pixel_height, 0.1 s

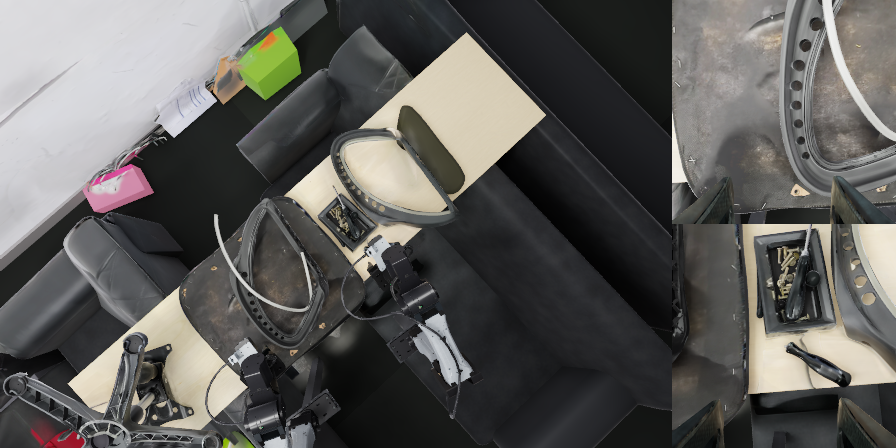R 119 1175 -1, -31 88 36, 78 3 62, 54. L -208 1183 -261, -28 90 34, 78 0 63, 46. Camera 1466, 0 100 8, 100 0 0

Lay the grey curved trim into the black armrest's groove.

R368255281501503504495 L261345262501485497481
